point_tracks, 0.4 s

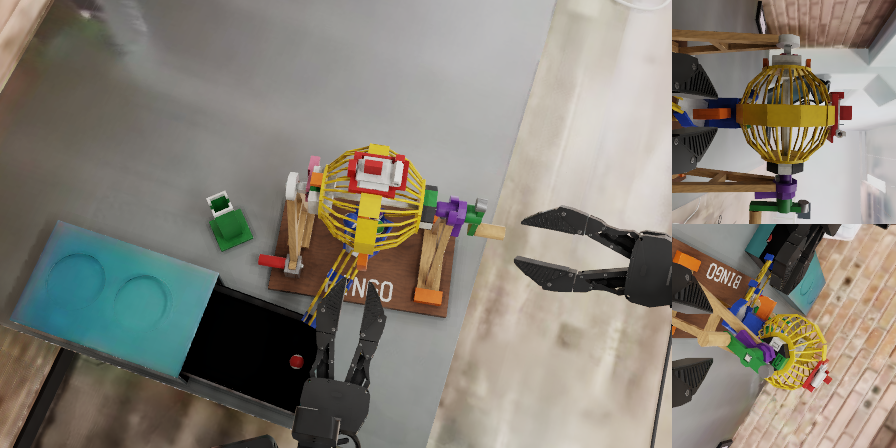R 237 22 875, -90 -20 39, 14 -97 -18, 43. L 25 86 901, 18 -91 37, 98 17 -7, 28. Camera 1013, 0 -33 -94
0: (630.2, 263.6, 0.829)
1: (522.6, 266.5, 0.881)
2: (532.4, 216.9, 0.869)
10: (338.6, 385.3, 0.856)
11: (374.2, 295.0, 0.899)
12: (337.5, 288.4, 0.902)

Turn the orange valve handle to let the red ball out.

0: (635.3, 264.2, 0.826)
1: (527.0, 267.3, 0.878)
2: (537.1, 216.9, 0.866)
10: (338.7, 385.7, 0.856)
11: (374.6, 295.4, 0.899)
12: (337.5, 288.7, 0.902)
